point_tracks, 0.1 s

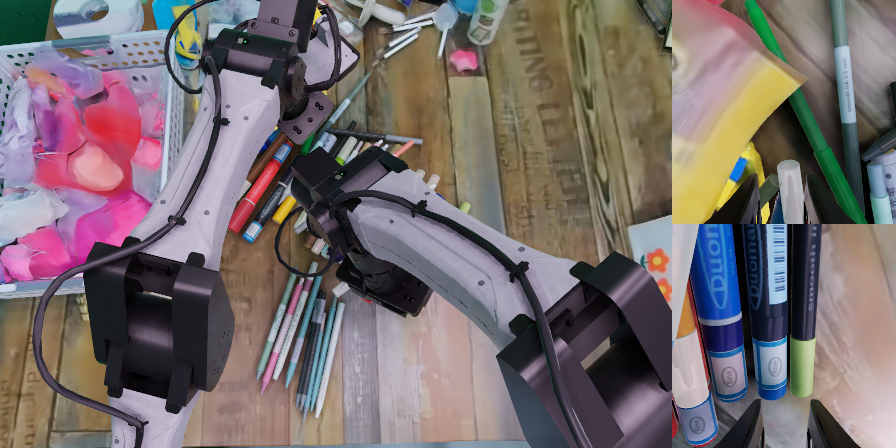R 78 89 694, 26 45 85, 82 36 -44, 23. L -52 -155 763, 9 -5 99, 72 69 -3, 24. Camera 723, 0 -31 -95
0: (381.4, 257.4, 0.591)
1: (385.1, 289.9, 0.703)
2: (416.0, 304.5, 0.684)
10: (280.5, 91.7, 0.644)
11: (309.0, 119.2, 0.763)
12: (285.1, 96.7, 0.764)

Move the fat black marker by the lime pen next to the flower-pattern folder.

0: (380.3, 258.5, 0.593)
1: (384.5, 291.0, 0.704)
2: (414.6, 305.2, 0.686)
10: (279.9, 93.1, 0.646)
11: (308.4, 120.5, 0.764)
12: (284.6, 98.2, 0.766)
